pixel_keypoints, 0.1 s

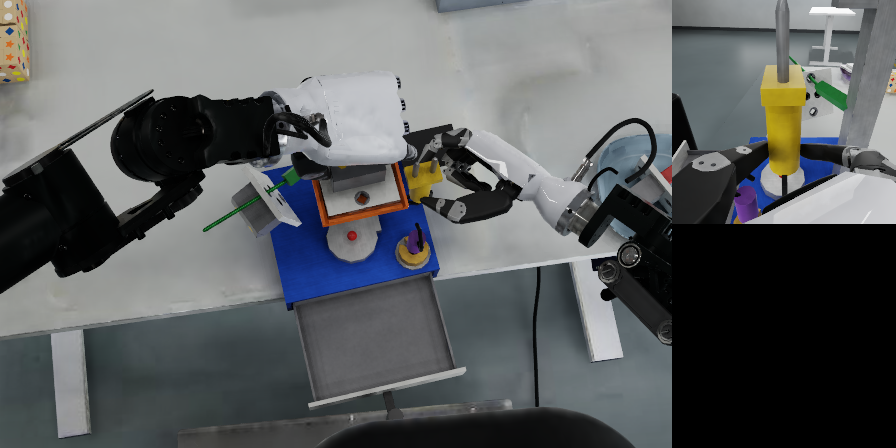R 93 -38 1057, -96 26 9, -23 -93 28, 21, tips -15 123 191, -16 172 200, -26 128 150, -48 134 144, -69 139 137. L 21 -55 932, 6 46 89, 97 -23 5, 51, tips 57 120 194, 59 192 202, 60 135 146, 80 139 136, 101 145 128. Camera 1181, 0 -29 -96

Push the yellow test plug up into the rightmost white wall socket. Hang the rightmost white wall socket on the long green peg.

R688407500584463500579436495t500500500i500500500 L514314508546413506492432506t500500500i500500500
